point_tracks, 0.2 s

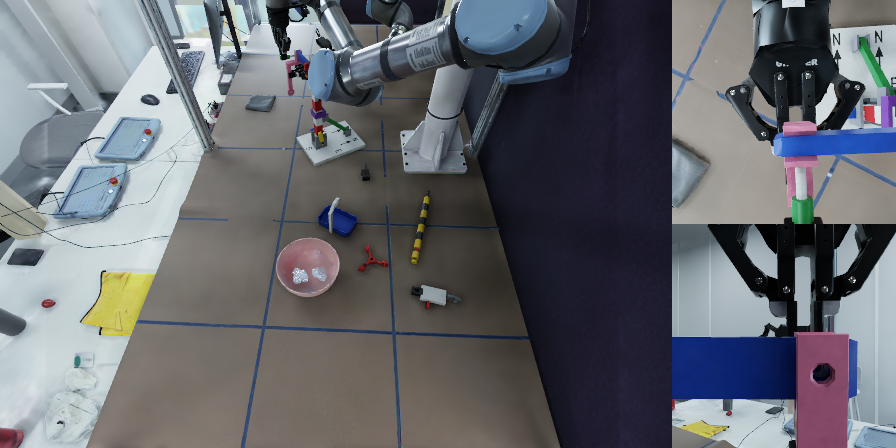R -180 -598 1329, -89 37 -26, -46 -73 51, 12. L -199 -636 1257, -1 58 82, 45 73 -51, 13. Camera 1016, -2 -58 -82
0: (318.2, 66.7, 1.360)
1: (292.5, 76.2, 1.320)
2: (289.4, 72.1, 1.337)
10: (279.3, 21.3, 1.159)
11: (285.0, 57.5, 1.249)
12: (281.7, 53.3, 1.266)

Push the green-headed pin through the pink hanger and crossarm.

0: (318.2, 66.7, 1.360)
1: (292.0, 75.4, 1.324)
2: (290.0, 72.9, 1.334)
10: (280.6, 20.8, 1.160)
11: (285.6, 56.1, 1.253)
12: (283.6, 53.6, 1.264)
